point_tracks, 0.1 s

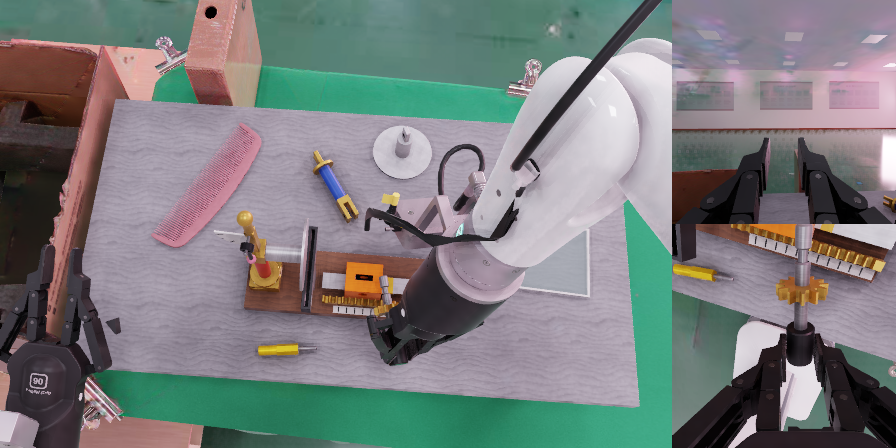R 69 141 737, -19 46 86, 96 -8 26, 22. L -277 35 672, 11 -99 -1, 99 11 -4, 24. Camera 990, 0 -34 -94
0: (432.6, 313.7, 0.633)
1: (380.3, 353.9, 0.731)
2: (415.5, 348.9, 0.742)
10: (49.0, 376.2, 0.673)
11: (83.4, 260.8, 0.671)
12: (40.7, 255.8, 0.673)

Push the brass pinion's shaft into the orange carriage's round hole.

0: (421.4, 325.3, 0.638)
1: (376.8, 362.0, 0.738)
2: (393.8, 360.9, 0.743)
10: (48.6, 376.1, 0.672)
11: (83.0, 260.7, 0.671)
12: (40.3, 255.6, 0.672)
